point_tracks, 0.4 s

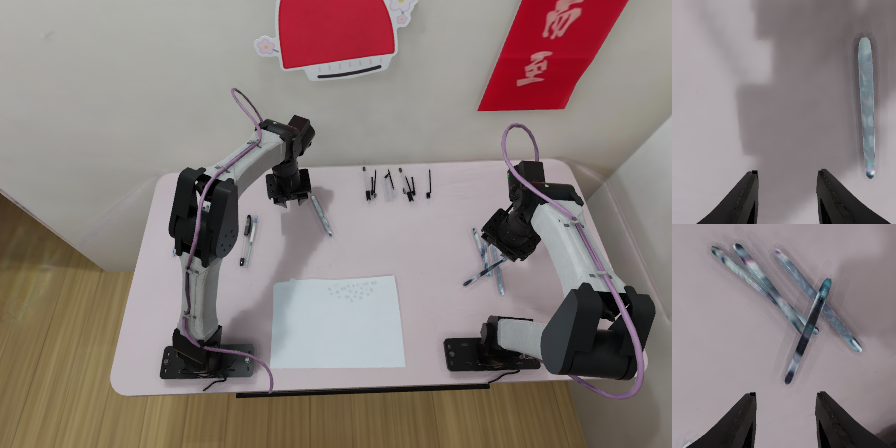R 362 52 883, 5 38 92, 73 62 -29, 31. L -111 -55 999, 1 49 87, 98 -16 7, 30. Camera 934, -1 -48 -88
0: (517.9, 227.1, 0.773)
1: (488.1, 240.0, 0.891)
2: (507.2, 254.5, 0.876)
10: (286.4, 174.1, 0.894)
11: (302.0, 200.9, 1.001)
12: (282.4, 204.0, 0.997)

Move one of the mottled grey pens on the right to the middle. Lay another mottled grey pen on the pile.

0: (511.4, 236.1, 0.802)
1: (484.6, 250.2, 0.918)
2: (500.7, 266.3, 0.899)
10: (309.7, 173.9, 0.905)
11: (321.9, 199.9, 1.013)
12: (303.3, 205.0, 1.005)
